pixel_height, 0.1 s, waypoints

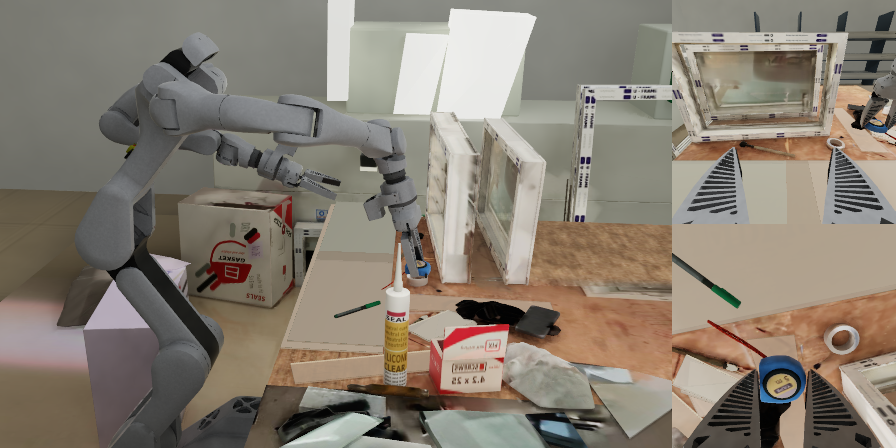R 211 738 1705, 26 96 -4, 30 -4 95, 64. L -2 633 2035, 93 35 -9, -10 1 -99, 119. Camera 840, 0 34 94, 100 0 0

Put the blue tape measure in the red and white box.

R426278112504539495489
